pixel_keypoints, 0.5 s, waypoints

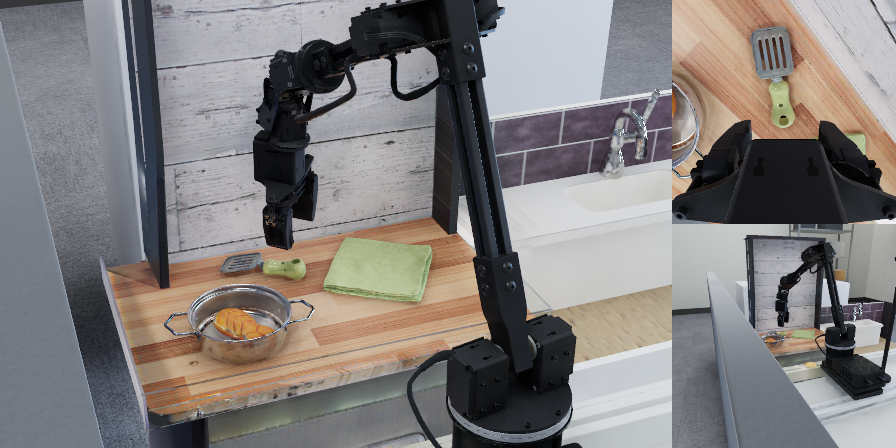R -47 -3 1077, -1 85 53, 36 -49 79, 50. Camera 592, 0 -87 -49

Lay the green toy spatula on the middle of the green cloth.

R444402528438576521459528523
